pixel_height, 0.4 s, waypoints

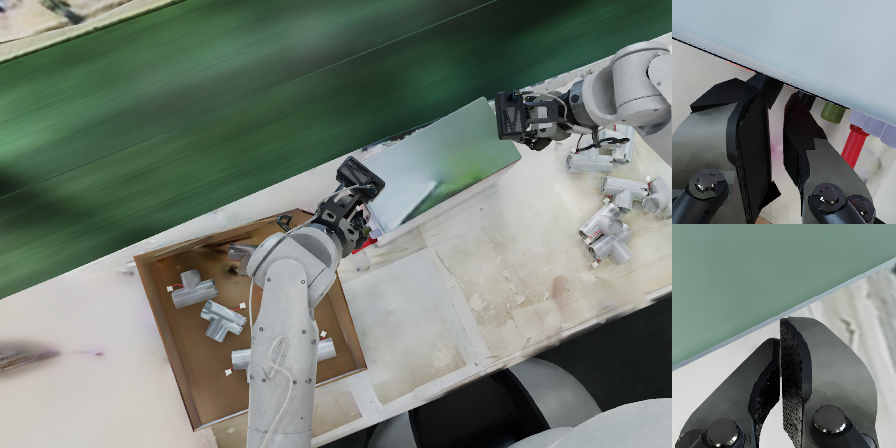R 287 1047 338, -58 82 -3, -5 0 100, 0. L 33 1046 200, 37 79 49, 79 2 -62, 0. Camera 1154, 0 99 17, 100 0 0

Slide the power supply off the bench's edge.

R497154111499478501500 L384265110503505495500
